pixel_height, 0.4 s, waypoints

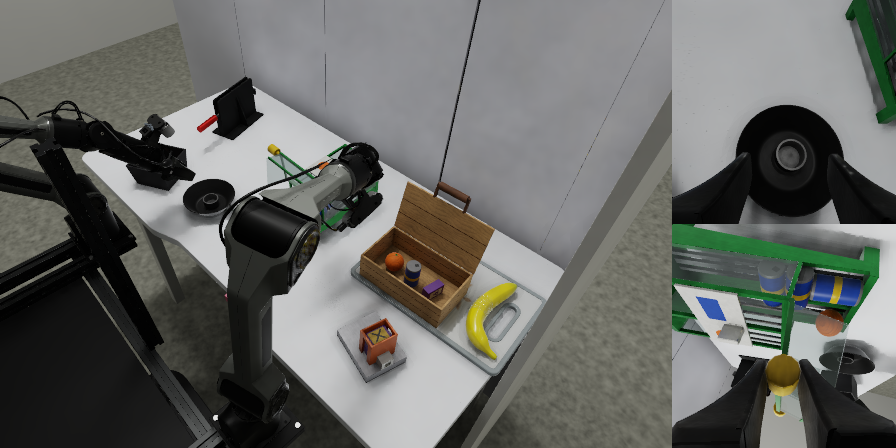R -22 644 714, -25 76 60, -71 27 -65, 21. L -358 716 853, 64 70 31, 60 -20 -77, 54. Camera 836, 0 73 69, 100 0 0

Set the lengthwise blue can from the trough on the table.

R324188191500500500498 L237200110511522492501
